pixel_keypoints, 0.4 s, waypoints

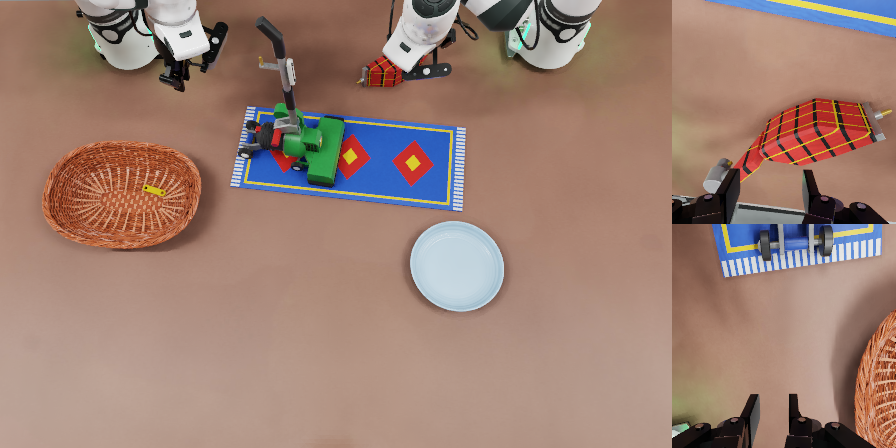R -330 -307 1036, -18 33 92, -23 90 -37, 27. L 180 -386 1068, 8 -11 99, -99 5 9, 51. Camera 1039, -2 -33 -94

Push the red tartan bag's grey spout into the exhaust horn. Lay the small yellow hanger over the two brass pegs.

R317262489340306490333328493 L584195490565222493599230489
